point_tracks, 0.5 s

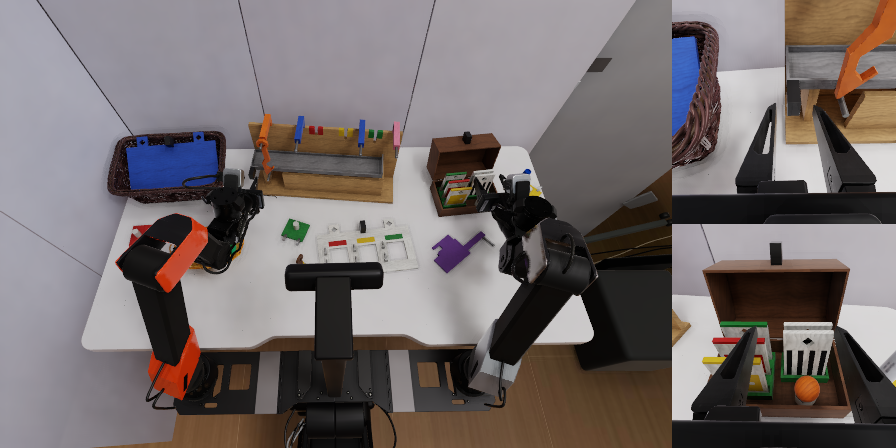R 390 -113 910, -13 -78 61, 99 -10 8, 63. L -227 -117 937, 8 -71 70, 100 7 -4, 29. Camera 855, 0 -50 -87
0: (509.0, 216.0, 0.838)
1: (473.5, 181.1, 0.907)
2: (504.6, 178.3, 0.914)
10: (236.9, 211.0, 0.853)
11: (258.6, 180.1, 0.936)
12: (240.0, 178.9, 0.938)

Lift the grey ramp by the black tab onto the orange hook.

0: (509.1, 216.0, 0.838)
1: (473.8, 181.1, 0.907)
2: (504.4, 178.3, 0.914)
10: (240.3, 203.6, 0.875)
11: (260.2, 174.2, 0.958)
12: (244.0, 173.1, 0.960)
